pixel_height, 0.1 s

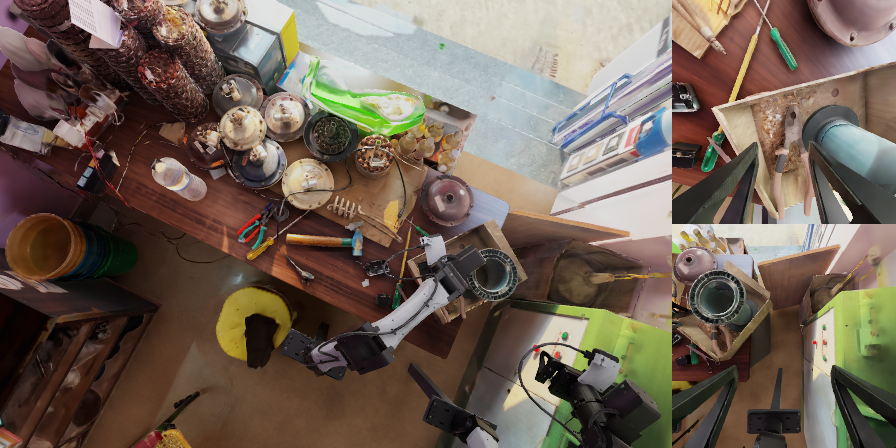R 527 893 -193, 20 88 44, 91 0 -41, 98. L 290 1084 37, 14 98 17, 95 -17 25, 53. Camera 1196, 0 99 15, 100 0 0

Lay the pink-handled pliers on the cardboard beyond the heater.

R565365303500500500501 L439272117499507497500
